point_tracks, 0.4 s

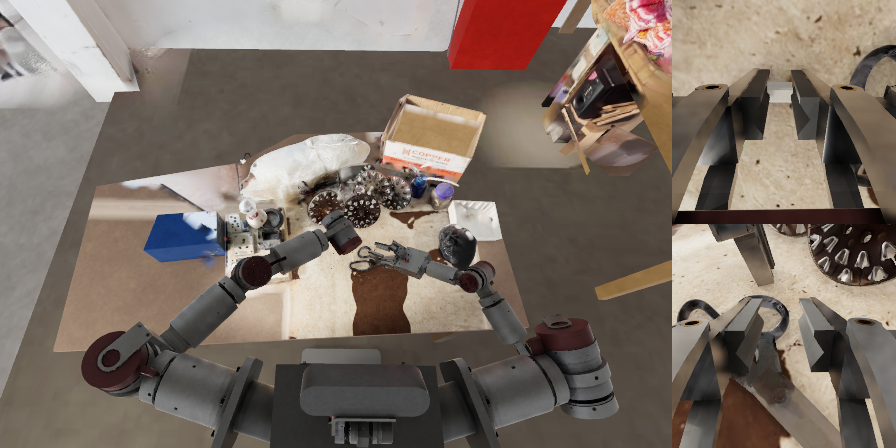R 141 91 1218, -69 -21 69, 57 -74 35, 26. L 42 65 1263, 15 22 96, 82 51 -24, 15. Camera 1191, 1 -42 -91
0: (403.7, 259.2, 1.136)
1: (372.2, 254.6, 1.210)
2: (379.1, 244.7, 1.226)
10: (343.3, 235.4, 1.147)
11: (351.3, 244.2, 1.259)
12: (343.4, 239.2, 1.267)

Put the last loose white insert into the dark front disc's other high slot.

0: (403.7, 259.2, 1.136)
1: (372.1, 254.7, 1.210)
2: (379.1, 244.5, 1.226)
10: (343.6, 236.0, 1.151)
11: (351.4, 244.1, 1.263)
12: (343.8, 239.0, 1.271)
